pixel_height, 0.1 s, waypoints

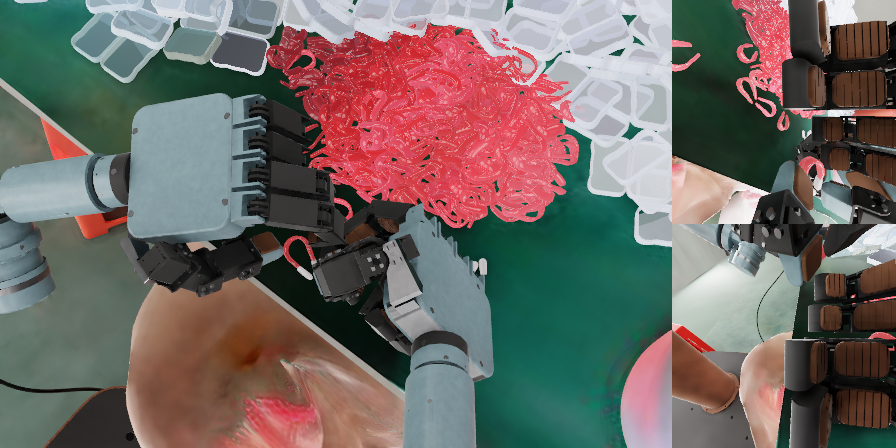R -5 684 201, -86 51 -9, -36 -71 -61, 7, tips -70 -82 98, -69 -100 104, -44 -102 97, -14 -82 62, 5 -92 53. L -22 667 224, 45 89 -2, 85 -42 33, 17, tips -68 82 99, -72 115 108, -45 113 101, -12 82 62, 8 92 53. Camera 756, 1 94 33, 100 -1 0

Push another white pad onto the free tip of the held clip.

R321267073501499501499t500500501i500500500m500500500r500500499l500500499 L302238088500500500498t500500500i500501500r500500500l500500500
